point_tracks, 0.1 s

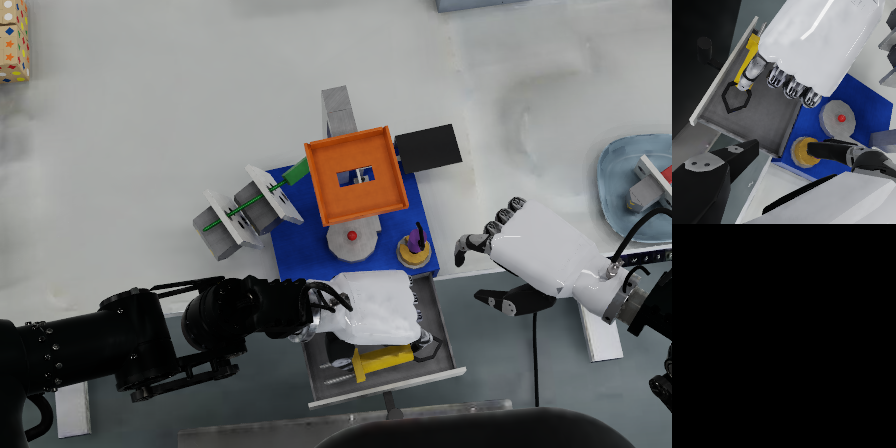R 144 59 1047, -68 33 66, -54 -83 -15, 34, tips -15 117 192, -16 177 201, -26 128 150, -48 134 144, -69 139 137. L 54 152 1112, 14 71 69, 96 -26 7, 68, tips 57 112 194, 58 200 201, 60 135 146, 80 139 136, 101 145 128. Camera 1181, 0 -29 -96
0: (562.1, 244.0, 0.968)
1: (482.6, 299.1, 1.051)
2: (456.4, 258.2, 1.043)
3: (-0.015, 0.117, 0.192)
4: (-0.016, 0.177, 0.201)
5: (-0.026, 0.128, 0.150)
6: (-0.048, 0.134, 0.144)
7: (-0.069, 0.139, 0.137)
10: (371.5, 286.5, 1.030)
11: (420.3, 346.1, 1.116)
12: (346.2, 366.8, 1.109)
13: (0.057, 0.112, 0.194)
14: (0.058, 0.200, 0.201)
15: (0.060, 0.135, 0.146)
16: (0.080, 0.139, 0.136)
17: (0.101, 0.145, 0.128)

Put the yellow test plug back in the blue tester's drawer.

0: (562.1, 244.0, 0.968)
1: (483.8, 301.0, 1.052)
2: (455.2, 256.3, 1.043)
10: (372.0, 290.0, 1.035)
11: (411.2, 352.6, 1.120)
12: (351.5, 367.1, 1.115)
